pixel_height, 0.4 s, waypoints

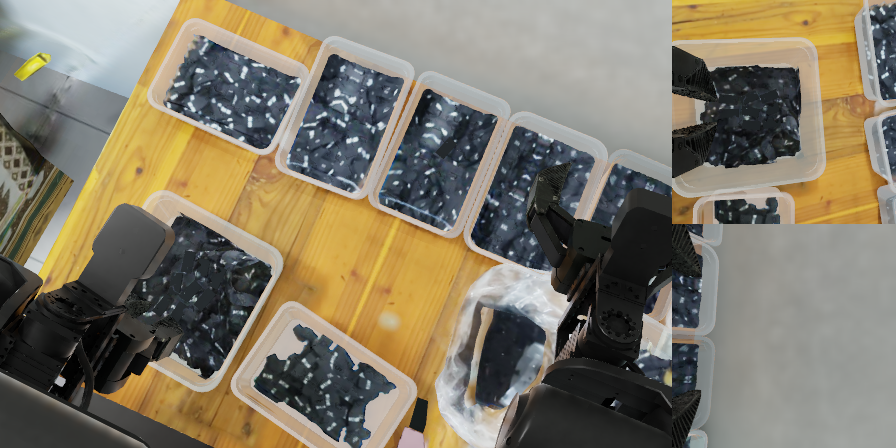R 286 830 214, 30 55 77, 94 -3 -35, 95. L -187 857 69, 14 97 22, 83 0 -55, 21. Camera 960, 0 98 19, 100 0 0

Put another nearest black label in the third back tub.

L177311029500500500501
